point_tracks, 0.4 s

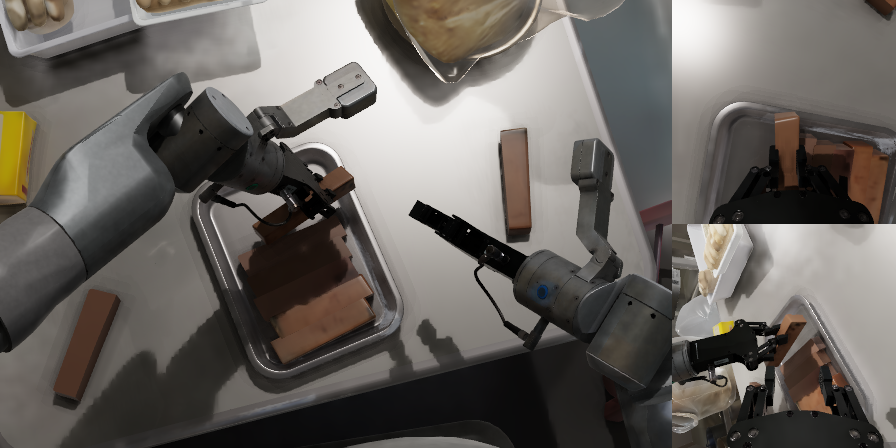R 104 -1 1083, -60 -37 71, 61 37 70, 42. L -19 -39 1175, 41 13 90, 55 75 -36, 15. Camera 1210, 0 -25 -97
0: (522.9, 270.3, 0.998)
1: (421.2, 211.8, 1.062)
2: (454.0, 234.1, 1.105)
10: (268.4, 169.3, 1.067)
11: (327.7, 200.4, 1.169)
12: (310.3, 177.0, 1.182)

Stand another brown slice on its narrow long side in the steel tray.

0: (522.8, 270.2, 0.998)
1: (421.0, 211.6, 1.062)
2: (454.2, 234.3, 1.105)
10: (256.6, 173.4, 1.072)
11: (308.7, 202.7, 1.179)
12: (295.7, 178.6, 1.188)
